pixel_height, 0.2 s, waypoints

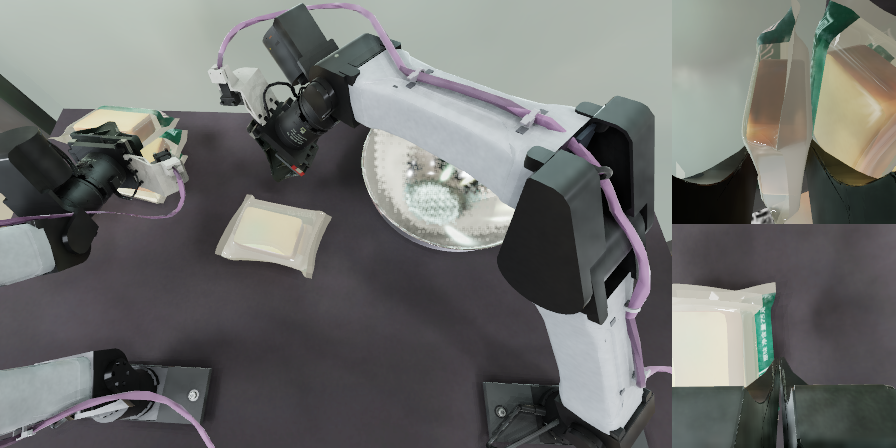R -111 458 288, -70 72 -2, 24 25 94, 0. L -380 434 352, 9 36 93, -4 93 -36, 32. Camera 555, -2 92 39, 100 3 0

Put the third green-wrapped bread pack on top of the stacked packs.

R276174096500500500500 L124143109498504499498
